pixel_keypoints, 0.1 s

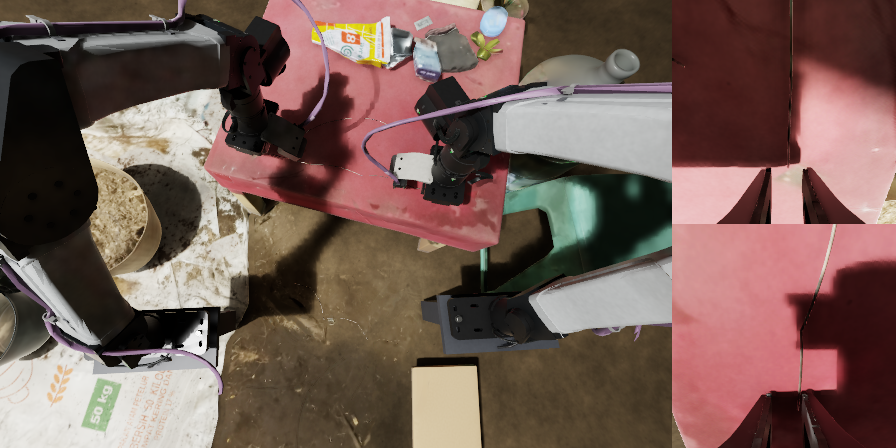R 197 -65 583, 5 25 97, 21 -95 23, 15. L -154 -160 588, -9 20 97, -27 94 -22, 15. Camera 563, 2 -23 -97

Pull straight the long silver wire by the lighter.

R610410507586463505589435507 L423342523432405516439380519
